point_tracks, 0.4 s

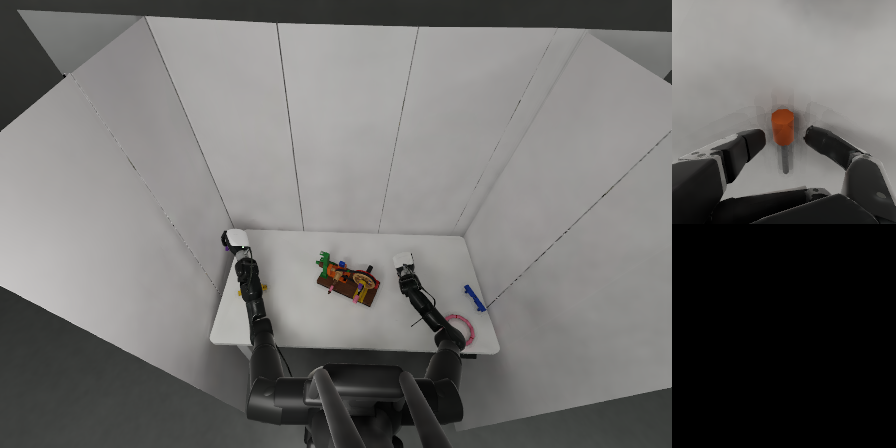R 308 234 1332, 23 58 78, -22 -75 62, 28, tips -8 125 177, -6 175 177, -9 119 109, -35 125 113, -59 129 105. L -459 99 1259, -58 32 75, -7 -94 34, 19, tips 7 129 179, 7 171 178, 12 121 112, 39 124 115, 64 129 106. Camera 1200, 1 -64 -77
0: (399.5, 261.2, 1.238)
1: (402.7, 277.5, 1.317)
2: (399.0, 268.7, 1.347)
3: (-0.008, 0.125, 0.177)
4: (-0.006, 0.175, 0.177)
5: (-0.009, 0.119, 0.109)
6: (-0.035, 0.125, 0.113)
7: (-0.059, 0.129, 0.105)
10: (242.6, 238.5, 1.169)
11: (234.2, 241.9, 1.266)
12: (233.8, 250.1, 1.253)
13: (0.007, 0.129, 0.179)
14: (0.007, 0.171, 0.178)
15: (0.012, 0.121, 0.112)
16: (0.039, 0.124, 0.115)
17: (0.064, 0.129, 0.106)

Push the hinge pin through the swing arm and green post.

0: (399.4, 261.8, 1.241)
1: (402.8, 278.7, 1.318)
2: (398.7, 268.9, 1.352)
5: (-0.009, 0.119, 0.108)
10: (242.6, 238.5, 1.169)
11: (234.1, 243.8, 1.263)
12: (233.8, 248.1, 1.256)
